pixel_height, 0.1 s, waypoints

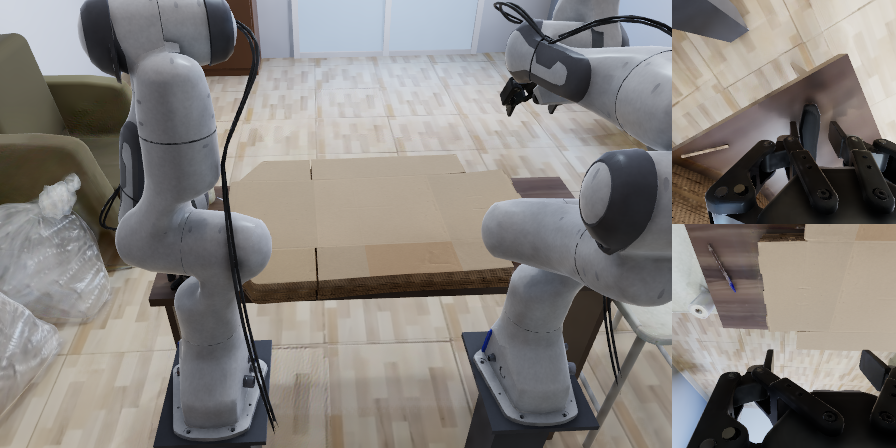R 416 493 1062, 0 88 47, -100 3 -6, 88. L -386 881 955, -1 100 0, -89 -1 45, 38. Camera 895, 0 60 80, 100 0 0

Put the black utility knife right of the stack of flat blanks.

L179279014500499499501
